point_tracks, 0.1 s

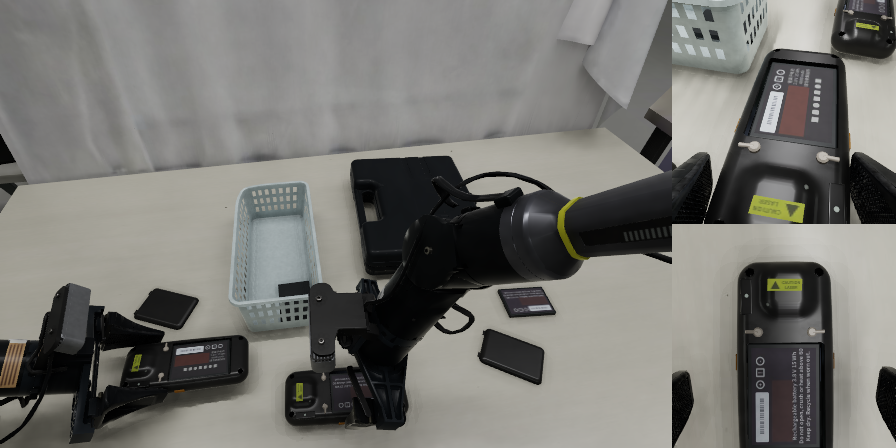R 18 178 465, -35 69 63, -8 -69 72, 99. L -231 178 498, 80 19 57, 33 65 -68, 76. Camera 516, 0 -73 -69
0: (396.4, 319.6, 0.390)
1: (357.1, 428.2, 0.423)
2: (346.4, 330.0, 0.508)
10: (35.9, 367.0, 0.430)
11: (153.8, 401.3, 0.466)
12: (152.5, 333.1, 0.531)

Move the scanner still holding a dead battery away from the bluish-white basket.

0: (396.4, 319.6, 0.390)
1: (357.1, 428.3, 0.423)
2: (346.4, 329.8, 0.508)
10: (34.8, 366.6, 0.426)
11: (154.6, 392.5, 0.464)
12: (154.0, 336.4, 0.518)
